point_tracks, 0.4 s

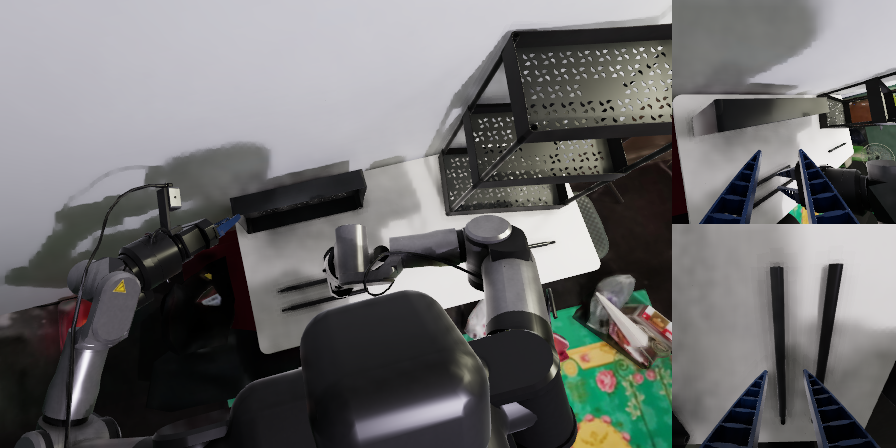R -16 147 1104, -17 27 95, 24 94 -23, 35. L -226 -7 891, 55 -42 72, 73 -17 -66, 37. Camera 1160, 0 -24 -97
0: (337.5, 272.2, 0.991)
1: (327.5, 269.5, 1.111)
2: (332.3, 289.8, 1.098)
10: (184.7, 246.6, 0.804)
11: (237.8, 218.2, 0.872)
12: (222.8, 222.9, 0.910)

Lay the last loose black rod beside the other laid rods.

0: (340.2, 271.3, 0.964)
1: (329.5, 268.3, 1.084)
2: (334.5, 289.4, 1.072)
10: (184.7, 246.6, 0.804)
11: (237.7, 218.3, 0.873)
12: (222.9, 222.9, 0.909)
